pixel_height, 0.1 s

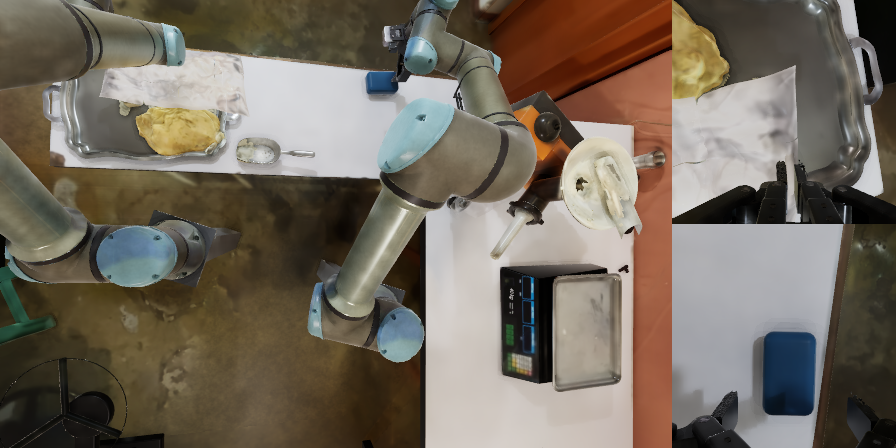R 353 912 521, -1 100 0, -9 0 100, 87. L -470 927 466, -33 94 -6, -93 -31 19, 8. Camera 1051, 18 98 2, 98 -18 0

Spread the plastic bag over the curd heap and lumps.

R394066139500500500501 L106063114499498495492
